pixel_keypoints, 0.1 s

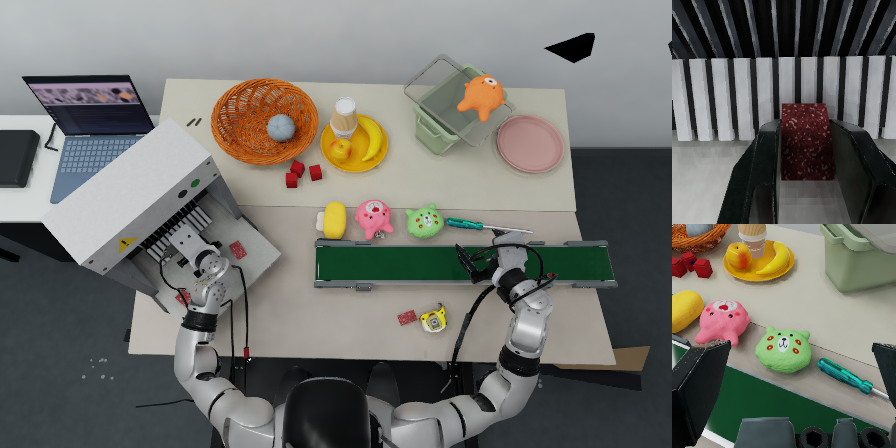R 289 34 852, -34 -63 70, 93 -35 14, 82. L -344 39 970, -63 -37 68, 69 -67 27, 26. Camera 1034, 0 -36 -93

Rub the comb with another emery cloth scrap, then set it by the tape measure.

R678589500619538500662512500 L374560496354522493348531500
